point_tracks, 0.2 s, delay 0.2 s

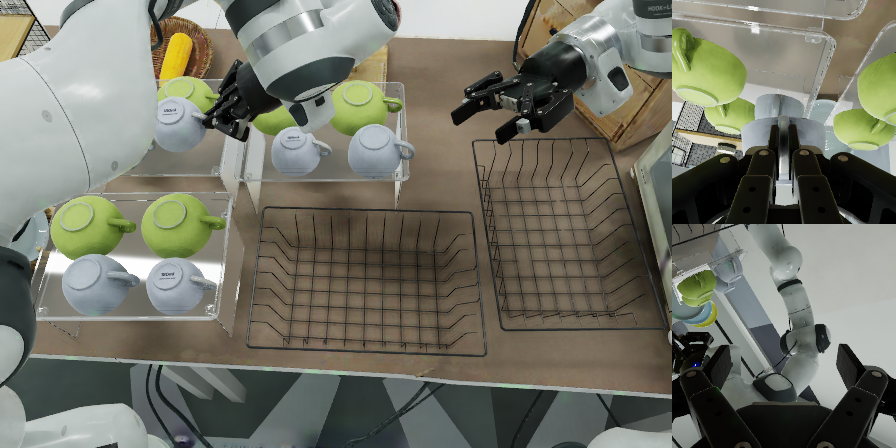R 183 -126 674, -81 57 -15, 44 41 -80, 87. L -193 -162 789, -72 24 66, 0 94 -34, 8. Camera 855, -3 -48 -88
0: (541.9, 81.6, 0.692)
1: (449.0, 118.9, 0.717)
2: (502.0, 140.5, 0.631)
10: (259.6, 87.3, 0.710)
11: (210.9, 127.2, 0.784)
12: (212.5, 111.3, 0.794)

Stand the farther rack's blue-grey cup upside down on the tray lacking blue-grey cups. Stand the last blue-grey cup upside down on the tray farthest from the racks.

0: (542.7, 79.3, 0.693)
1: (450.1, 117.6, 0.718)
2: (503.5, 137.4, 0.631)
10: (262.5, 100.0, 0.779)
11: (216.3, 138.5, 0.848)
12: (217.9, 128.9, 0.858)
